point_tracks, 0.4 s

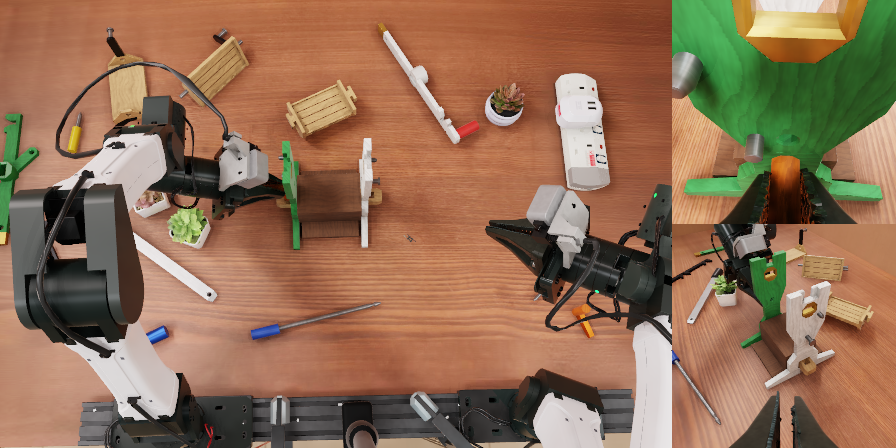R 192 8 669, -78 -32 53, 50 -83 24, 7. L -92 -53 857, 88 11 47, 3 96 -29, 12. Camera 880, -1 -30 -95
0: (602.1, 266.9, 0.605)
1: (492.6, 239.8, 0.665)
2: (502.3, 221.2, 0.672)
10: (197.0, 177.2, 0.801)
11: (275.3, 199.0, 0.853)
12: (275.3, 179.1, 0.862)

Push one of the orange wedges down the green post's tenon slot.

0: (602.2, 266.9, 0.605)
1: (492.8, 239.4, 0.666)
2: (502.0, 221.7, 0.672)
10: (195.3, 178.4, 0.803)
11: (273.2, 196.5, 0.857)
12: (273.2, 184.2, 0.863)
